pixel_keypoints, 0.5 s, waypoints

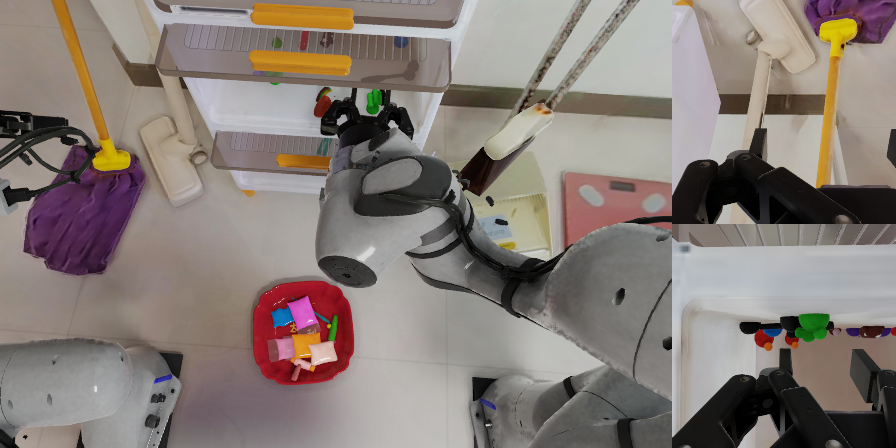R 56 -205 721, 12 -76 63, -99 -13 4, 49. L -438 -143 650, 2 -19 98, -100 -7 1, 89. Camera 969, 0 -33 -94

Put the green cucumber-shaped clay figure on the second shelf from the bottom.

R519489427553408440504399442 L139349499163350500239357500
